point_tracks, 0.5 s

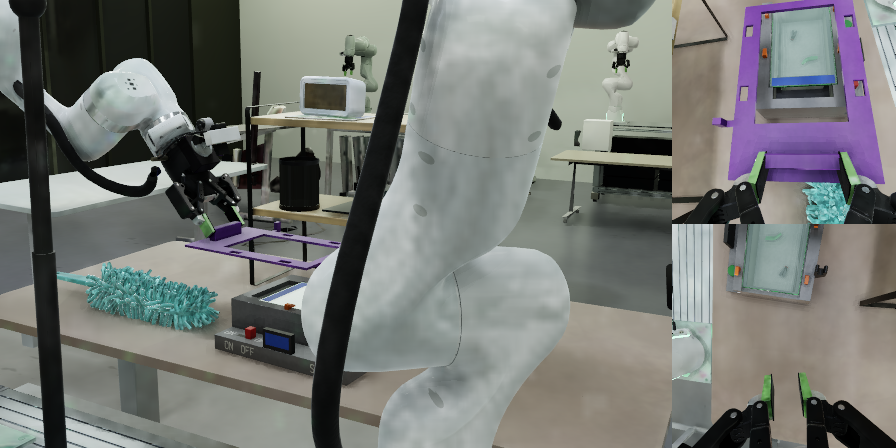R 210 -22 1108, -27 95 17, 34 -7 94, 29. L -195 9 1305, 52 84 -15, -54 18 -82, 71. Camera 458, 0 -98 -22
0: (502.1, 130.5, 1.088)
1: (474.7, 209.8, 1.085)
2: (480.2, 208.2, 1.131)
10: (191.0, 172.2, 1.323)
11: (206.9, 234.4, 1.268)
12: (241.2, 224.6, 1.342)

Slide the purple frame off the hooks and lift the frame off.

0: (514.7, 139.1, 1.083)
1: (474.1, 213.1, 1.082)
2: (486.5, 215.8, 1.124)
10: (164.3, 169.2, 1.359)
11: (186.5, 227.3, 1.320)
12: (206.2, 222.1, 1.362)
